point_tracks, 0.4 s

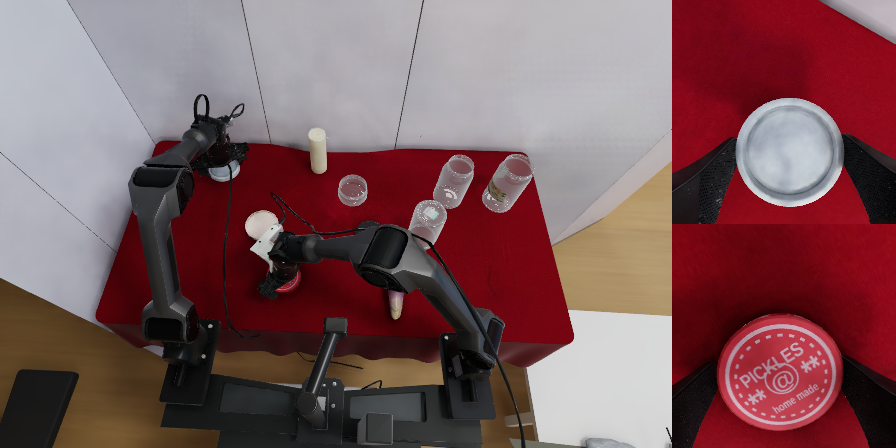R -140 141 1028, -15 39 91, 59 -70 40, 98. L -329 -168 1135, -13 26 96, 89 -39 23, 88. Camera 976, 0 -50 -87
0: (284.6, 263.5, 0.919)
1: (268.3, 294.5, 1.004)
2: (297.2, 260.6, 1.052)
10: (216.7, 148.3, 1.020)
11: (240.9, 159.9, 1.148)
12: (205.5, 173.3, 1.123)

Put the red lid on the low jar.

0: (284.8, 263.2, 0.918)
1: (270.5, 291.1, 1.007)
2: (294.9, 262.9, 1.047)
10: (216.7, 148.3, 1.020)
11: (238.8, 160.7, 1.146)
12: (207.6, 172.4, 1.124)
